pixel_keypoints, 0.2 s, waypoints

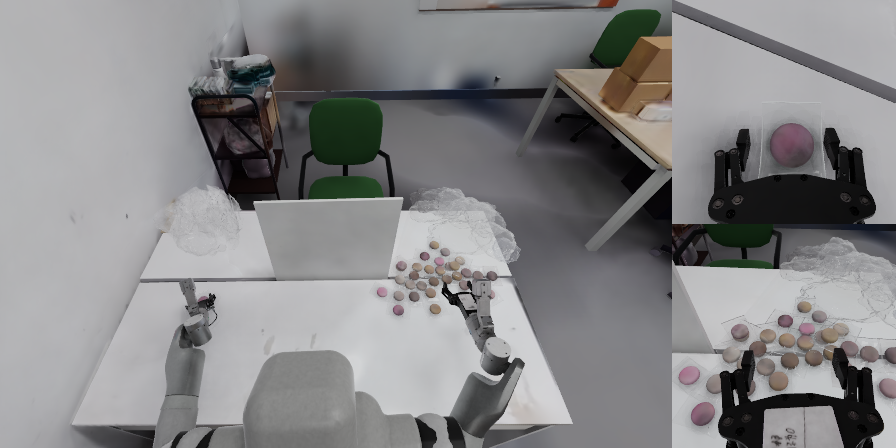R 389 200 1009, -4 -54 84, 100 -7 1, 70. L -518 293 1210, -37 -15 92, 89 -35 30, 67. Camera 1124, -2 -66 -75

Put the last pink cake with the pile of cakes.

R637637500607594500635592500 L366634507376609505357621508
